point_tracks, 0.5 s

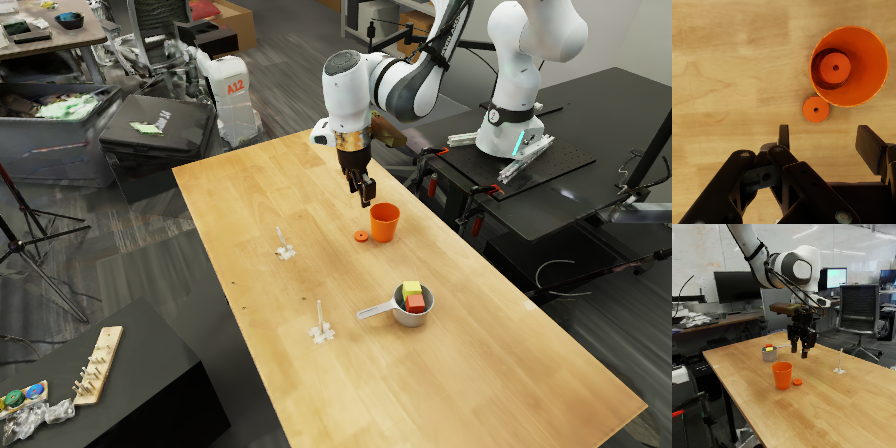R 59 -67 987, 14 67 73, 42 63 -66, 60. Camera 755, -1 -73 -68
0: (354.8, 157.8, 0.899)
1: (352.7, 187.3, 1.013)
2: (367.8, 206.2, 0.961)

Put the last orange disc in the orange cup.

0: (340.4, 190.6, 0.955)
1: (353.9, 214.2, 1.064)
2: (358.3, 235.1, 1.006)
